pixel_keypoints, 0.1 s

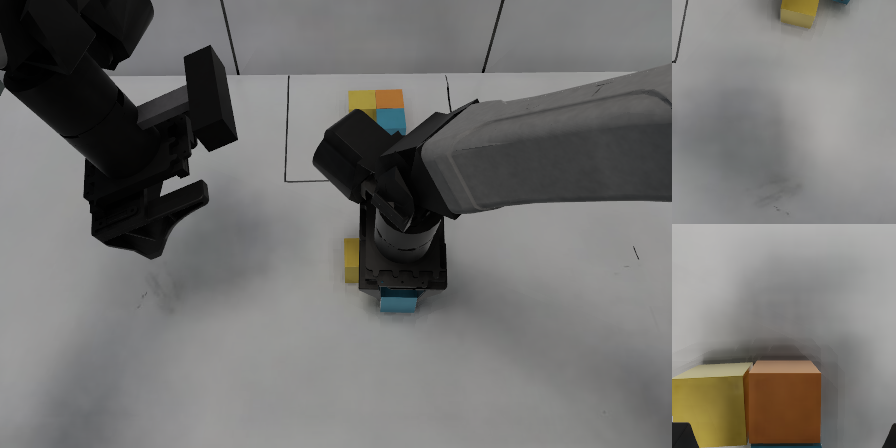R 70 82 606, 5 30 95, 100 1 -5, 37. L -187 -1 525, 30 49 81, 23 79 -57, 66. Camera 571, -3 -57 -82

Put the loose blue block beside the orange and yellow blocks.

R569573498552608496569608499 L226389500315554498312448503
